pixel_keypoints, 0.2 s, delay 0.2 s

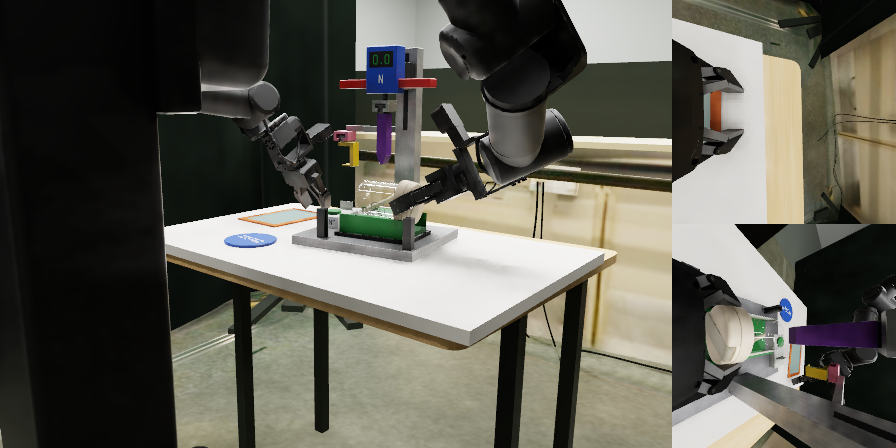R 125 -34 1091, -75 38 54, 52 -16 84, 84. L -49 -49 1467, 35 77 54, 74 13 -66, 58. Camera 276, 0 -98 -21

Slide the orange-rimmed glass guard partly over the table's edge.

R622437502557481508576471496 L460416496491478494466471497
